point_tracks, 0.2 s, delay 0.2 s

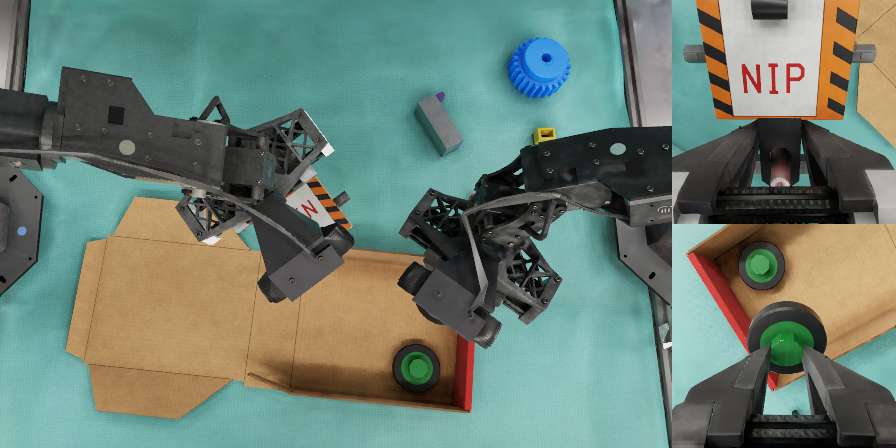R 122 69 640, -20 51 84, -80 -58 16, 21. L -65 -42 641, 15 4 99, -79 60 10, 28. Camera 786, 2 -22 -98
0: (497.8, 233.2, 0.539)
1: (466.0, 300.0, 0.637)
2: (433.8, 277.0, 0.643)
10: (240.8, 171.3, 0.522)
11: (257.9, 198.5, 0.643)
12: (292.8, 171.4, 0.638)

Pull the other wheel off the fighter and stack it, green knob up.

0: (472.8, 333.0, 0.552)
1: (450.7, 349.6, 0.666)
2: (436.3, 338.3, 0.669)
10: (285.3, 111.4, 0.556)
11: (297.6, 153.3, 0.674)
12: (314.1, 147.0, 0.673)
